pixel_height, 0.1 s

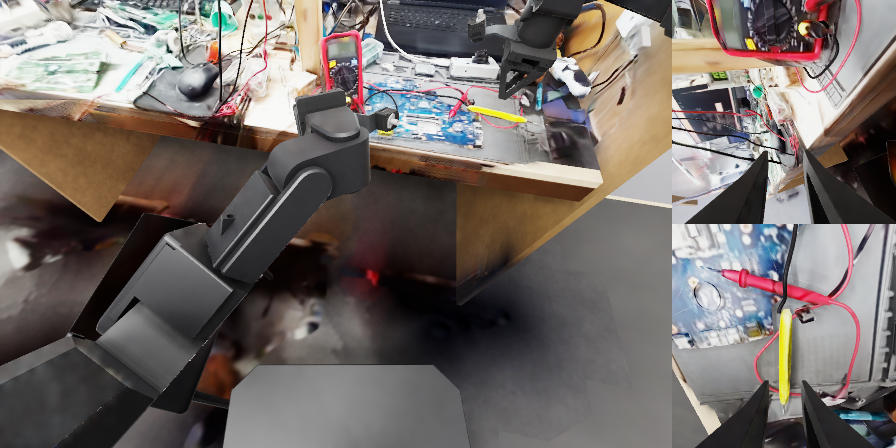R 313 348 494, -2 100 1, 33 0 94, 24. L -40 320 392, -30 35 89, 10 94 -33, 26. Base. Camera 411, 0 86 51, 100 0 0

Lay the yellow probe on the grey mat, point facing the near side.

R506089062500500499501 L310113091500500500502 B500500500
